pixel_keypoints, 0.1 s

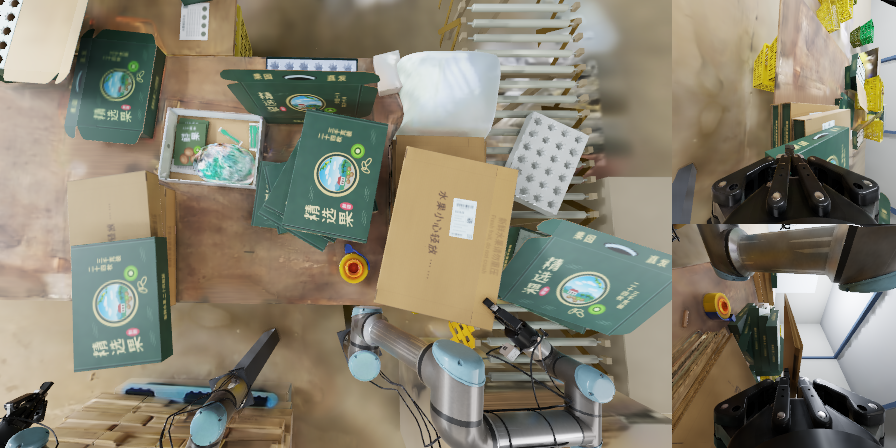R 481 250 825, -73 -68 6, 0 -9 -100, 9. L -946 531 843, -3 -57 82, -5 -82 -57, 0. Camera 1225, 0 -9 -100

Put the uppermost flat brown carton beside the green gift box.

R677655490647615484650617496 L176809500210738497216745503
